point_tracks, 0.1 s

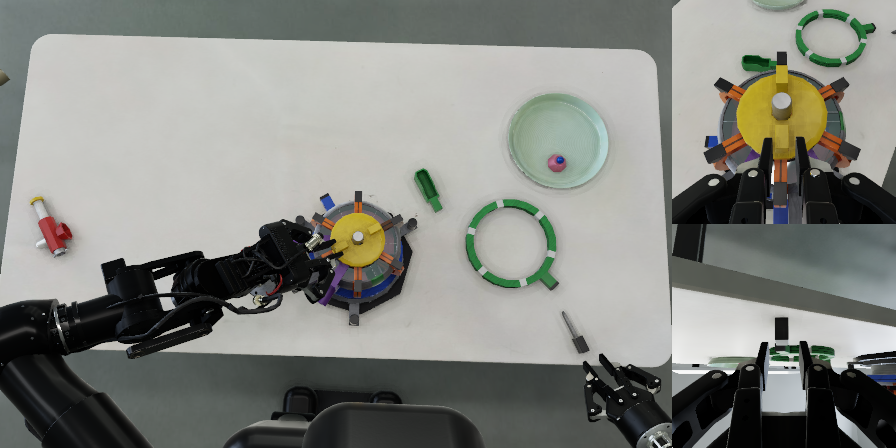R 451 245 1290, -31 -56 77, -92 38 -9, 29. L -8 42 1160, 62 -17 76, 47 86 -19, 20. Camera 1358, 0 -21 -98
0: (639.4, 418.2, 1.198)
1: (608.8, 360.0, 1.292)
2: (583.8, 371.2, 1.288)
10: (278.5, 267.4, 1.068)
11: (337.0, 262.0, 1.156)
12: (324.9, 239.9, 1.164)

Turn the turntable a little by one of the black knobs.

0: (639.4, 418.1, 1.198)
1: (609.2, 359.8, 1.292)
2: (583.5, 371.3, 1.288)
10: (266.4, 266.3, 1.056)
11: (327.5, 259.7, 1.142)
12: (315.2, 237.9, 1.150)
